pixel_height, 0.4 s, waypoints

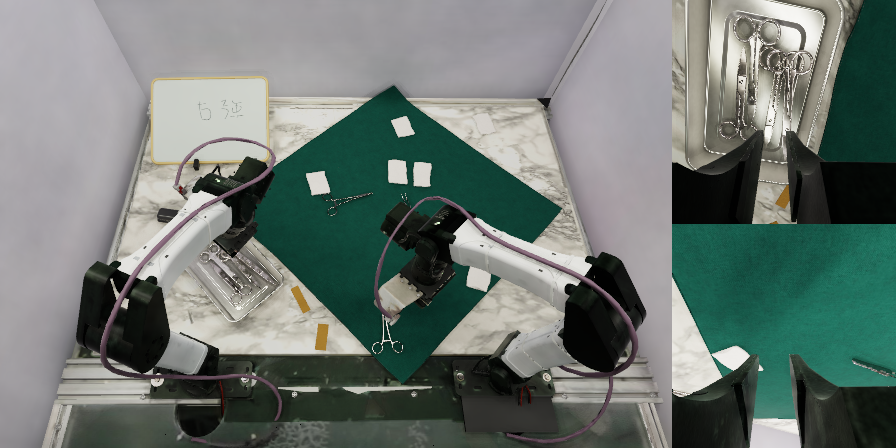R 206 859 358, 2 100 -2, -69 3 72, 28. L -208 835 425, -38 88 27, 59 1 81, 22. Camera 946, 1 87 49, 100 -1 0

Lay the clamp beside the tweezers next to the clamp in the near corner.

R395311073500416501501 L234245109499501500499
